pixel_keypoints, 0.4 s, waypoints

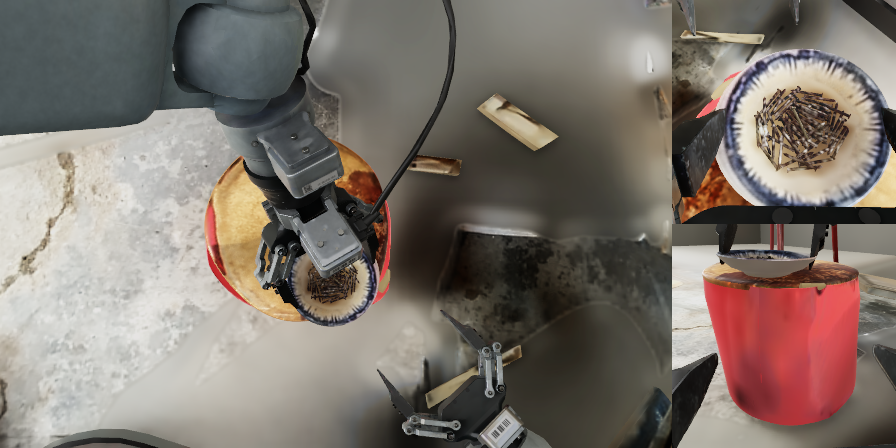R 85 134 674, -67 -74 8, 74 -66 9, 99. L -1 66 627, 24 67 70, -85 50 -18, 91. Camera 835, 16 -9 -98

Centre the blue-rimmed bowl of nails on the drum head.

R645791499533728499612618500 L468474482472618490528567478
